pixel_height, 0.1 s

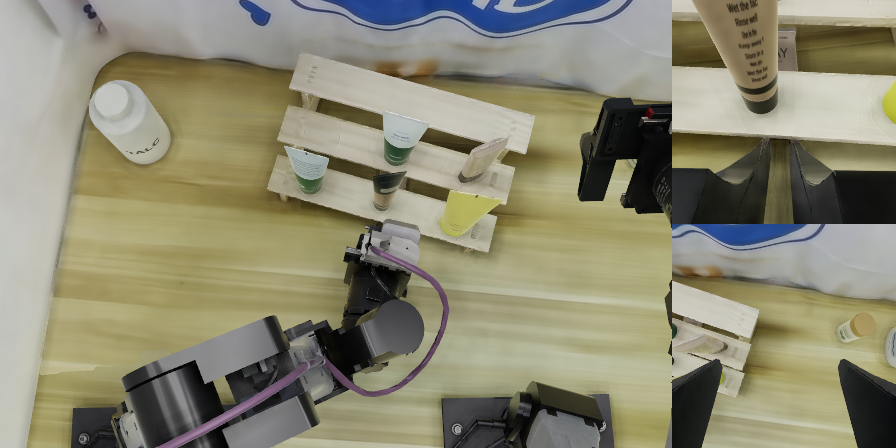R 275 607 205, -2 56 83, 100 -1 3, 87. L 64 883 177, 21 24 95, 97 2 -23, 13. Camera 905, 0 98 20, 100 0 0

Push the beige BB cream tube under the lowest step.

R637138298 L385230026500500499499
